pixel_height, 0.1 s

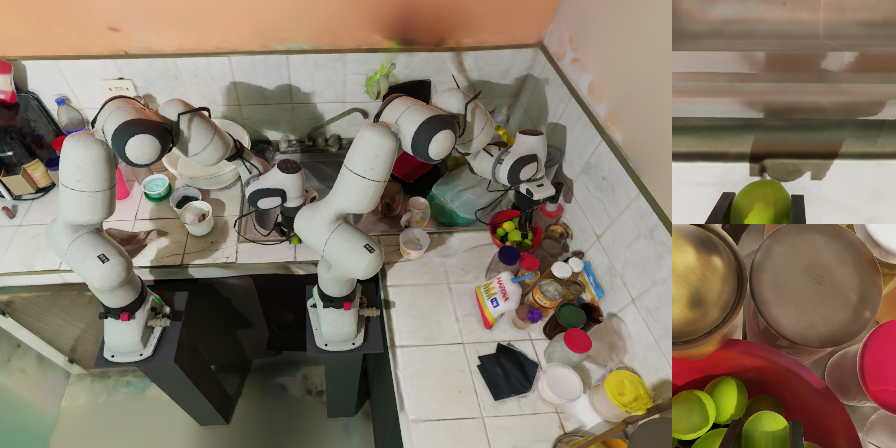R 626 1064 809, 20 93 -32, -53 -17 -83, 26. L -142 1156 847, -1 100 -1, 100 1 5, 31. Camera 1189, 0 78 62, 100 0 0

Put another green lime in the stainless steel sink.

R527239090494506496475 L298241024500500499469
